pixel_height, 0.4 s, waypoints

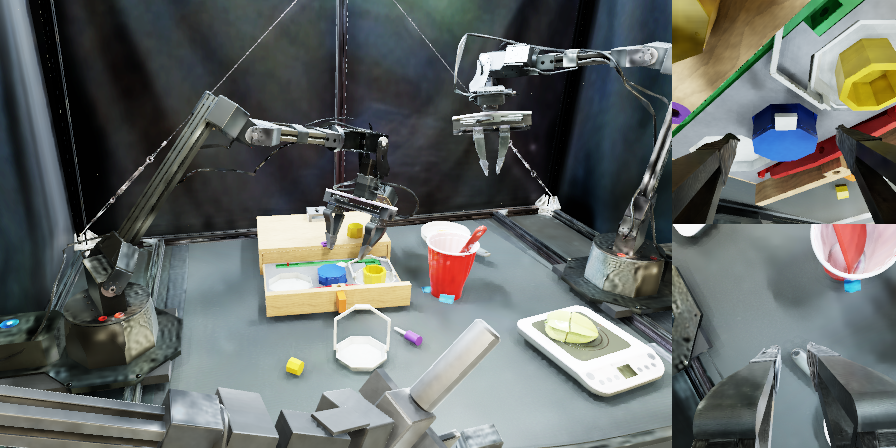R 315 299 997, -1 85 -53, -96 13 23, 14. L 25 451 936, -22 94 -28, 81 2 -58, 61. Camera 525, 0 39 92, 100 -1 0

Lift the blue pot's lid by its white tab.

R492170226500500500501 L344261052500500498501
